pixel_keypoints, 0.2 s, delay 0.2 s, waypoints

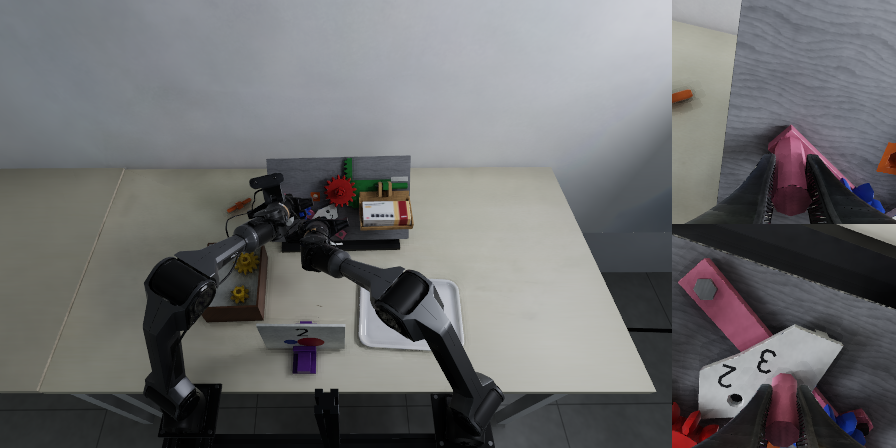R -49 -3 1113, -1 -29 96, -96 28 7, 16. L -138 -59 1094, -1 -27 96, 98 -20 -5, 19. Camera 1030, -1 -56 -83

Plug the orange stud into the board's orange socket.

R480520502492494502472502503 L442483500459463499437470501
